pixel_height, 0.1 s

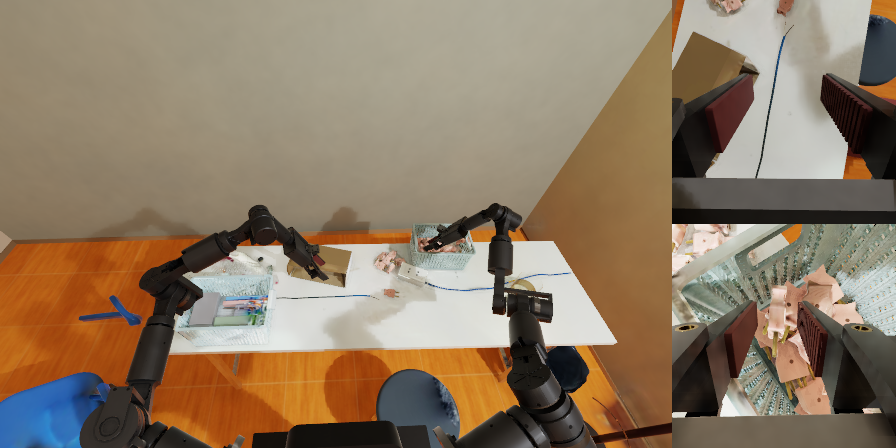R 416 1074 835, -37 89 28, 59 0 81, 34. L -44 924 604, 46 88 8, 21 -2 -98, 56. Camera 1198, 0 75 67, 100 0 0

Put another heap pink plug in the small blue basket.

R429245124500500500502 L323270272500501499502
